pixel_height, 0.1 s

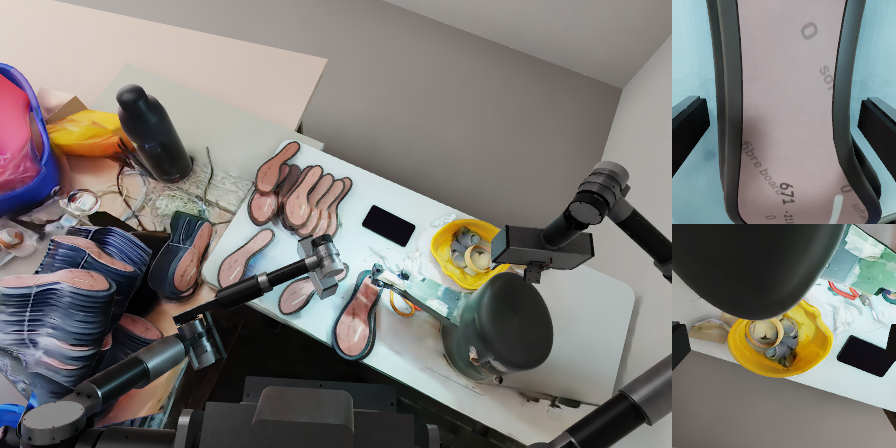R 389 930 301, 0 100 1, -100 0 10, 82. L -38 1322 382, -9 100 -4, 45 1 -89, 61. Camera 1356, 2 92 39, 100 -2 0

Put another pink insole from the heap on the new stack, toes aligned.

R516268426 L314282034500500500480
